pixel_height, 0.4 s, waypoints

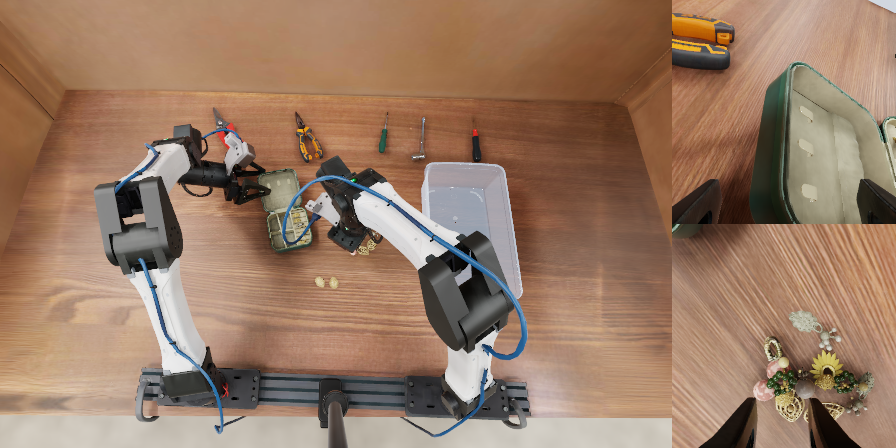R 34 803 288, -2 100 3, 56 -1 83, 26. L -176 808 434, 86 49 13, 29 -27 -92, 68. Camera 857, 0 93 37, 100 0 0

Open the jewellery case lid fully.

R351237055500500500499 L261179048499498499501
